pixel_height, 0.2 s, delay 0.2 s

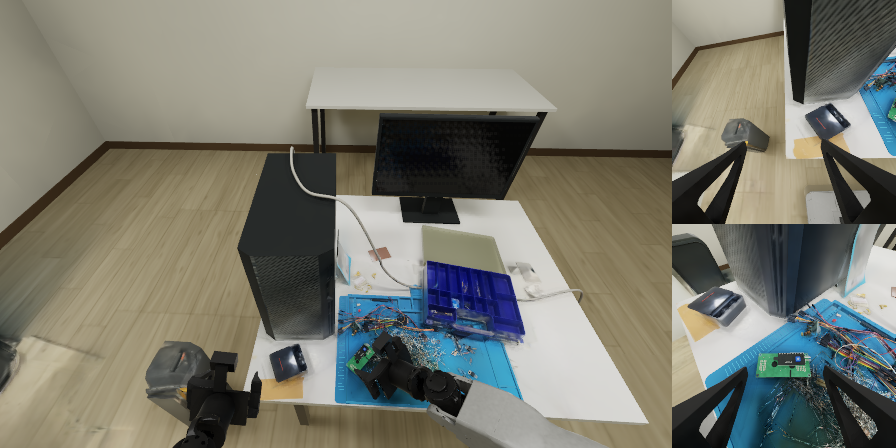R 84 773 304, -61 56 57, 68 0 73, 89. L -217 676 229, -4 59 80, 99 14 -5, 89. Base. Camera 820, 0 70 71, 100 0 0

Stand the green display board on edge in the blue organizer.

R367360039500498500501 L234376144500500500500 B500500500
